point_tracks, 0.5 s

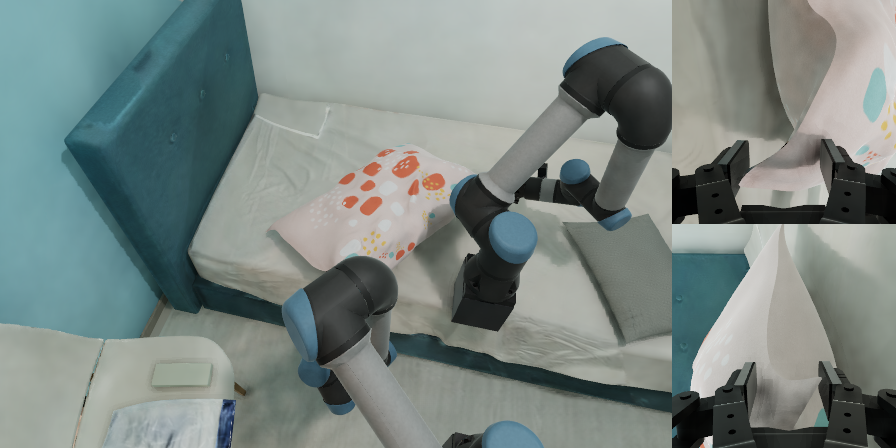R 528 -135 1514, -84 -16 52, 28 69 67, 40. L 42 216 1297, 34 -47 82, 13 -84 -53, 47. Camera 1679, 0 -61 -80
0: (530.3, 188.4, 1.452)
1: (492.1, 177.3, 1.494)
2: (492.8, 190.6, 1.534)
10: (336.5, 325.9, 1.199)
11: (352.2, 290.1, 1.279)
12: (348.7, 307.4, 1.315)

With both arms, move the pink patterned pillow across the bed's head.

0: (519.6, 180.1, 1.477)
1: (482.1, 174.9, 1.528)
2: (482.5, 179.6, 1.543)
10: (336.3, 322.6, 1.205)
11: (349.3, 291.6, 1.297)
12: (348.0, 299.2, 1.312)
